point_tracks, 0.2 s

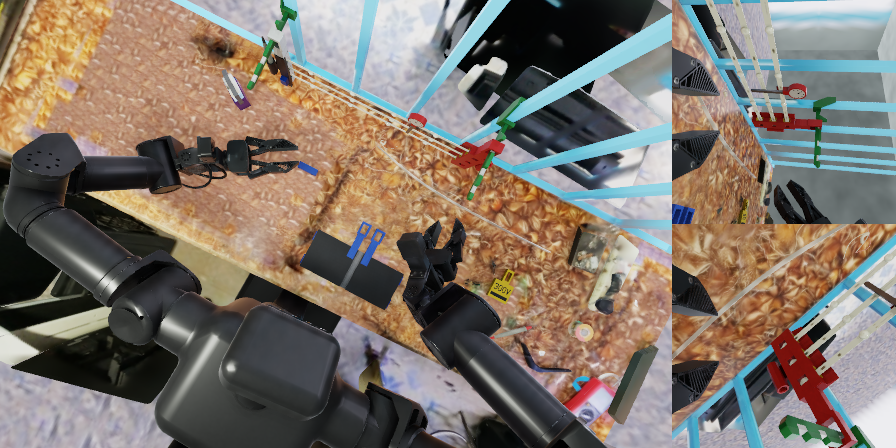R 276 5 805, 44 -63 64, 78 -10 -62, 41. L -107 -174 831, 100 -7 6, 7 100 -2, 32. Camera 996, 0 2 -100
0: (436.3, 260.2, 0.728)
1: (435.9, 227.0, 0.824)
2: (460.5, 224.7, 0.786)
10: (246.2, 158.2, 0.824)
11: (294.6, 165.8, 0.830)
12: (293.3, 145.4, 0.831)

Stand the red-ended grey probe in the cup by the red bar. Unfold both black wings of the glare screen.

0: (438.1, 263.6, 0.729)
1: (438.0, 230.8, 0.826)
2: (462.1, 228.0, 0.787)
10: (249.0, 162.6, 0.823)
11: (297.6, 170.4, 0.832)
12: (296.2, 149.9, 0.833)
